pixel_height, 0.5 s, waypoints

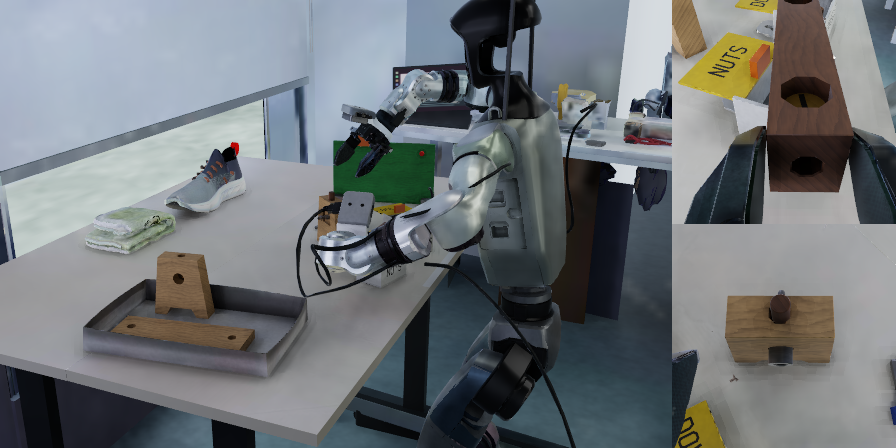R 25 391 1466, -61 72 -32, -46 0 89, 86. L 53 456 1181, 31 33 89, 95 -1 -33, 28. Camera 549, 0 33 94, 100 0 0

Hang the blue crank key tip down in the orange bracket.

R331164152501523489482 L369249093500500500472
